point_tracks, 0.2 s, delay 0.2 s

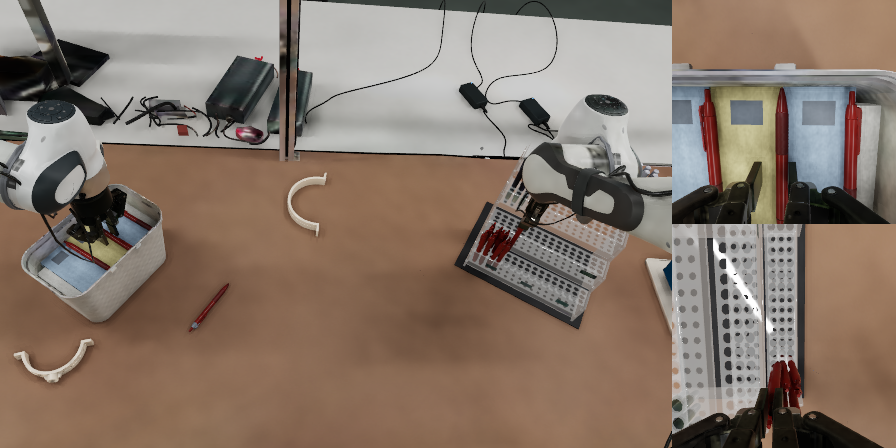R 419 -2 1140, -8 57 82, -49 69 -53, 9. L -485 23 1099, -10 57 82, 52 -67 53, 25. Camera 1097, 9 -57 -82
0: (548.4, 189.0, 1.042)
1: (527.6, 218.7, 1.147)
2: (523.8, 227.6, 1.132)
10: (92.0, 201.0, 1.001)
11: (116.1, 227.8, 1.111)
12: (100.2, 242.4, 1.088)

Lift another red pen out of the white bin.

0: (547.1, 186.7, 1.048)
1: (525.9, 217.6, 1.151)
2: (523.2, 223.8, 1.141)
10: (93.2, 200.6, 1.009)
11: (117.4, 227.2, 1.119)
12: (101.6, 241.5, 1.096)
